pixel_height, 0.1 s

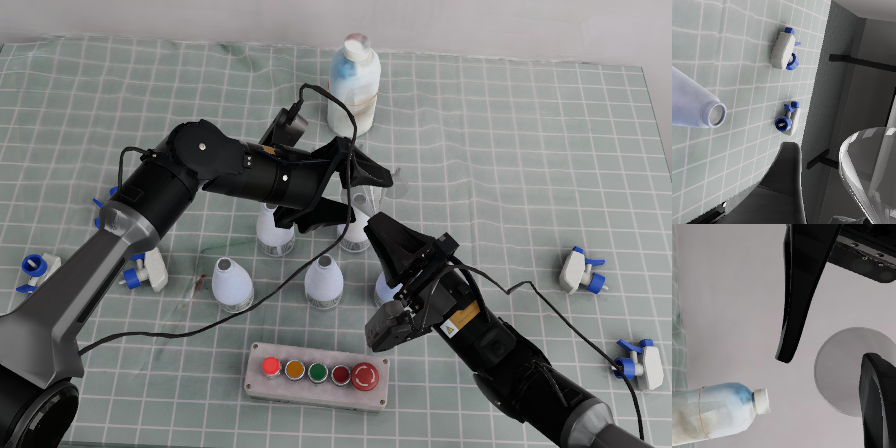R 64 588 286, -65 -6 76, 20 -98 9, 9. L 48 591 330, 84 53 12, 51 -84 18, 67. Camera 861, 3 90 44, 100 -3 0

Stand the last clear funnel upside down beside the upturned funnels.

R378228273500500500492 L343191285501500500504
